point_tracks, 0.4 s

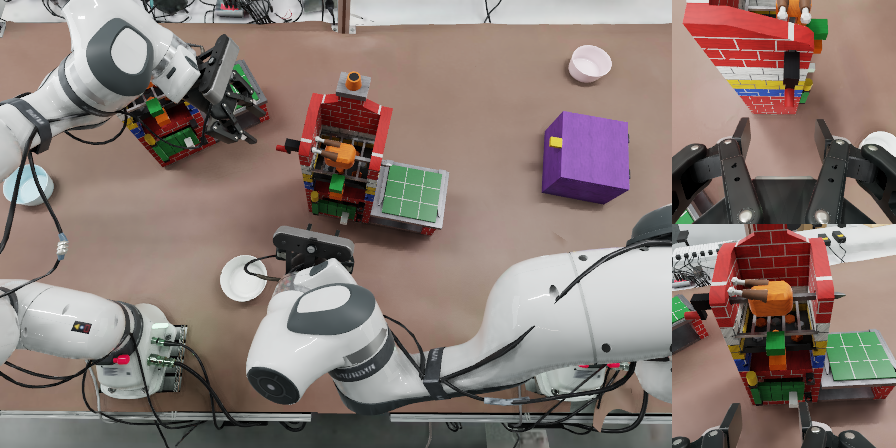R -24 20 778, 16 -50 85, 98 20 -6, 48. L -166 -199 828, 59 38 72, -20 93 -33, 60. Camera 1063, 0 -32 -95
0: (310.4, 271.6, 0.675)
1: (306.3, 230.7, 0.780)
2: (340.8, 237.8, 0.775)
10: (207.9, 91.9, 0.741)
11: (250.2, 144.2, 0.815)
12: (260.3, 111.4, 0.841)

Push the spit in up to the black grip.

0: (310.3, 271.8, 0.675)
1: (306.4, 230.9, 0.780)
2: (340.5, 237.9, 0.775)
10: (198.4, 91.7, 0.737)
11: (239.8, 145.1, 0.813)
12: (251.3, 112.2, 0.838)
